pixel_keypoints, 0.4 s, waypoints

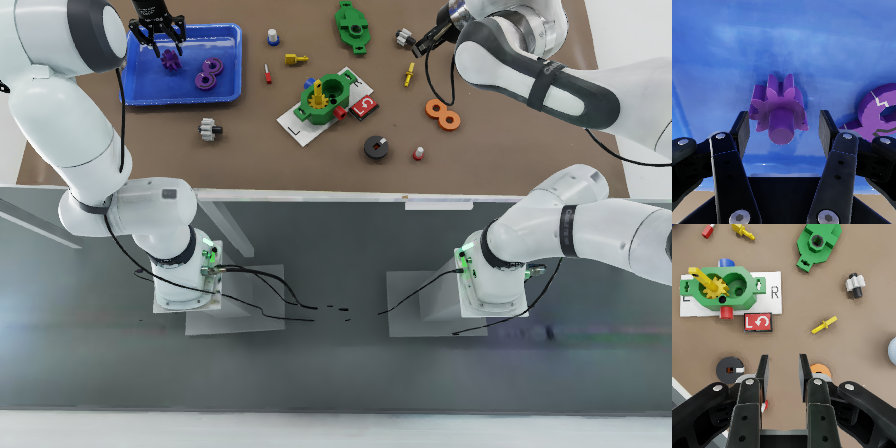R 189 -383 904, -30 -1 95, 75 -62 23, 30. L -460 -472 1143, 2 54 84, 99 -9 4, 58. Camera 1001, 1 -31 -95

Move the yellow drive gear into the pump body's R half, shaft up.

R558203533531261530551240533 L303146424337213431309217431
